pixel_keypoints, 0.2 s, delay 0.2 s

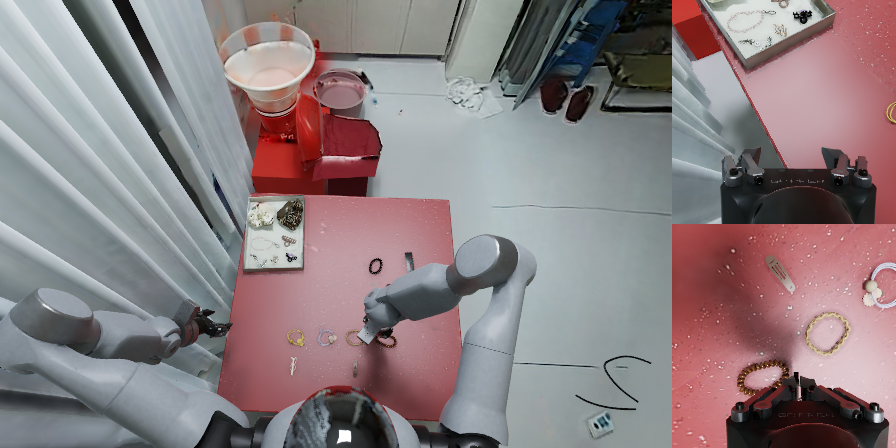R 125 346 1295, 0 44 90, -77 -57 28, 6. L -353 292 1254, 25 6 97, 85 46 -25, 71. Camera 1357, -1 -46 -89

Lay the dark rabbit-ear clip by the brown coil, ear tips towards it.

R554707462552717466546716462 L365651500400653499375628501
